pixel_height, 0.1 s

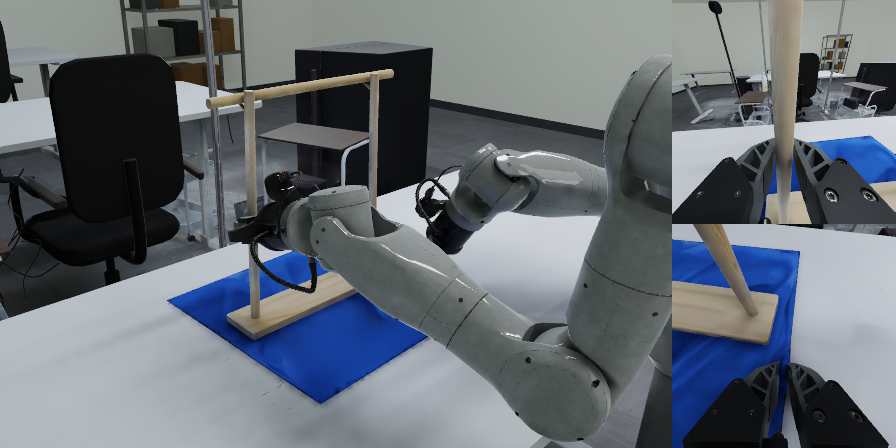R 162 538 1066, -42 84 35, 63 0 77, 9. L -144 385 919, -60 30 74, 78 4 62, 15. Camera 552, 0 38 92, 100 0 0

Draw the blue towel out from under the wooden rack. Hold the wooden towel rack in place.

R420271014500500500491 L245223174500500500485
